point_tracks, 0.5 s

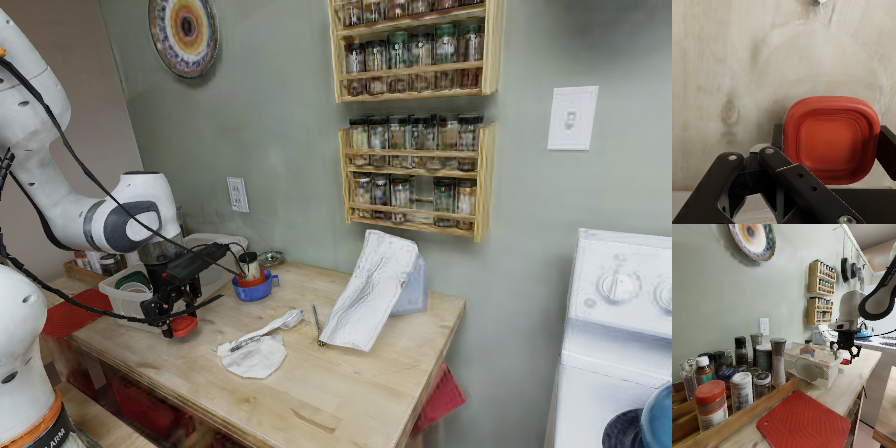R -344 225 835, 7 94 34, -38 34 -86, 67. Camera 524, -8 -93 -35
0: (169.0, 277.2, 0.795)
1: (194.8, 314.5, 0.873)
2: (165.8, 337.0, 0.798)

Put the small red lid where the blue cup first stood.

0: (173.8, 287.4, 0.809)
1: (193.5, 327.4, 0.872)
2: (178.6, 340.2, 0.831)
